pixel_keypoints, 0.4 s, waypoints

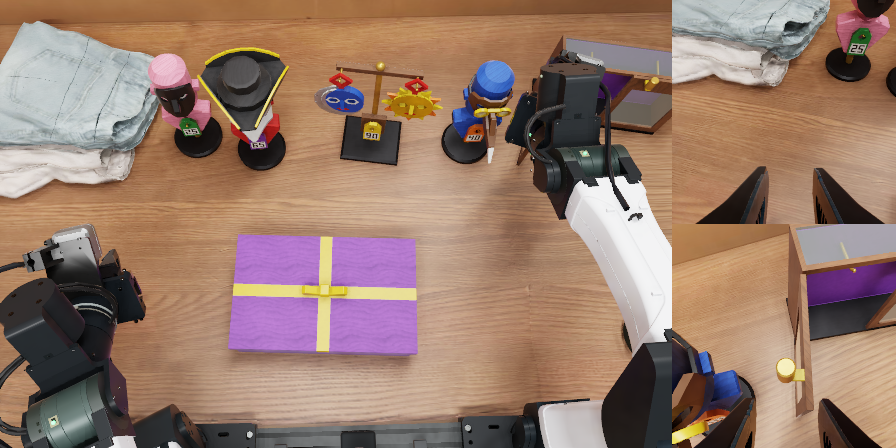R 297 -158 799, 24 -44 86, 94 33 -10, 30. L -294 46 719, -17 -57 80, 98 -21 6, 22. Camera 899, 0 -33 -94

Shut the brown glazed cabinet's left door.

R712361539689317534725334533 L254655500285550500256558500
